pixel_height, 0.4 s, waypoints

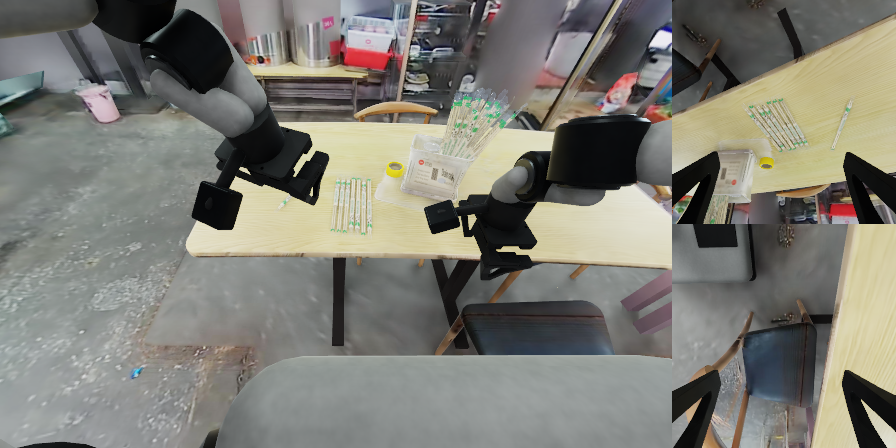R 248 375 293, 2 100 3, 1 -3 100, 89. L -71 249 313, 17 94 30, -88 1 47, 90. Base. Camera 458, 0 72 69, 100 0 0

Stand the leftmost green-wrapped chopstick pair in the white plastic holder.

R478253084499500500499 L286188209500501500499 B519500500
